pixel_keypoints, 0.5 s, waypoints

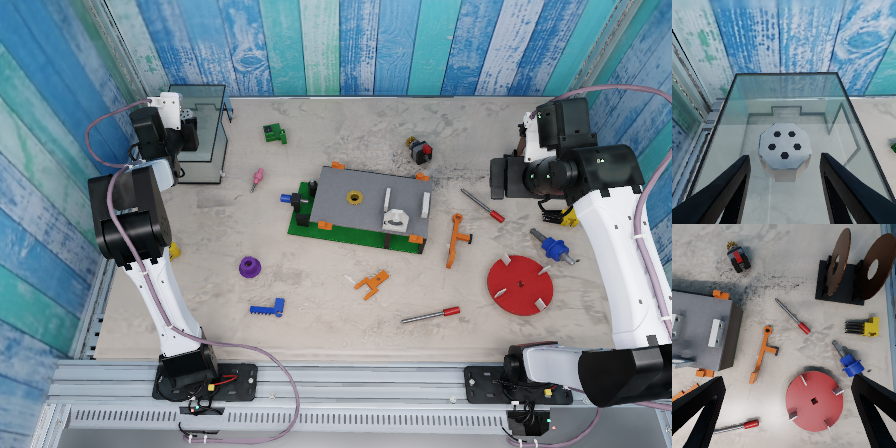R 325 -76 815, 3 -4 100, 100 1 -3, 91. L -366 -246 1103, 2 -61 79, 100 1 -3, 49. Camera 949, -2 -49 -87

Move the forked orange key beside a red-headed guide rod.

R698432502640453500701434503 L329392478360354479329354480
